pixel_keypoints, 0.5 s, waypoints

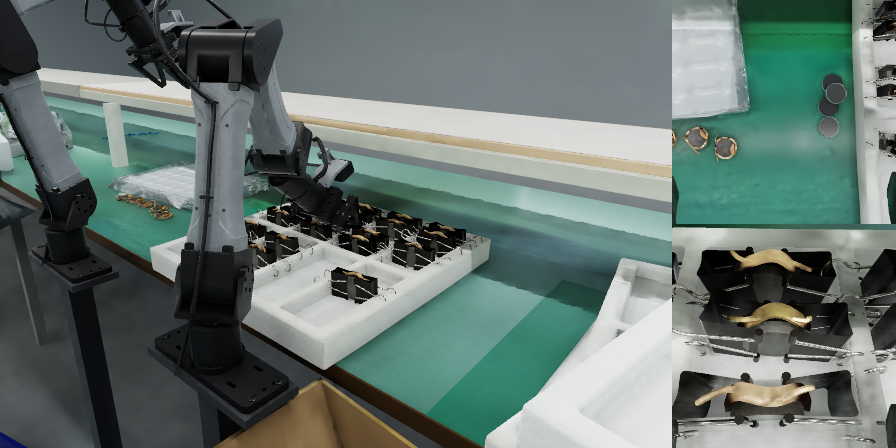R 5 -13 1006, 53 41 74, 74 21 -64, 98. L -338 -297 1019, 34 70 63, 75 21 -63, 98. Camera 400, 0 -94 -35

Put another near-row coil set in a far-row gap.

R428404438446440449490457443 L305205500
